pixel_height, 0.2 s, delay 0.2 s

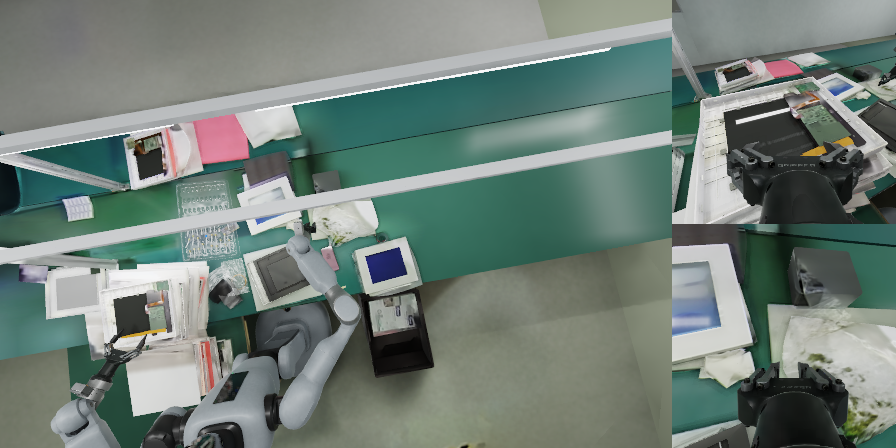R -144 1376 129, 13 89 44, 98 -17 6, 29. L -866 1101 -361, 17 60 79, 98 0 -21, 102. Camera 1454, -1 100 9, 100 1 0

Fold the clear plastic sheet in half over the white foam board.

R313221030499501499499
